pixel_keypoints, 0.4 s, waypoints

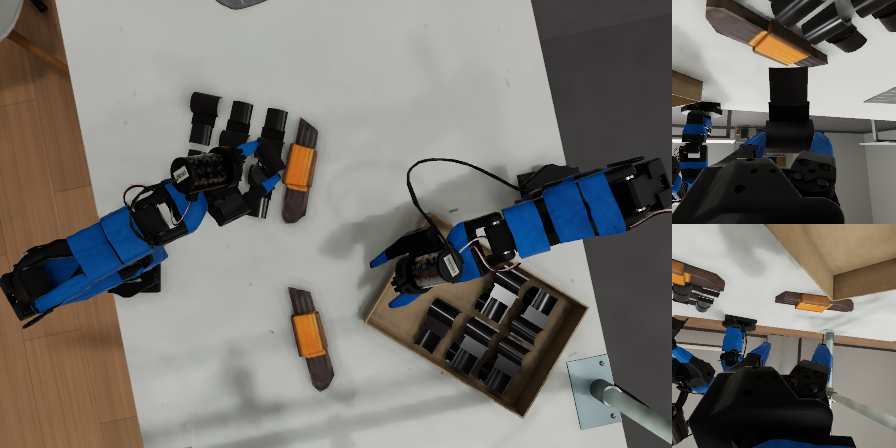R 61 67 587, -77 29 56, 39 92 6, 49. L -91 -73 584, 74 -41 54, -50 -87 1, 41. Camera 710, -1 -2 -100

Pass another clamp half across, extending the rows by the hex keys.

R634636486569611565606665563 L303409512346370584369391585
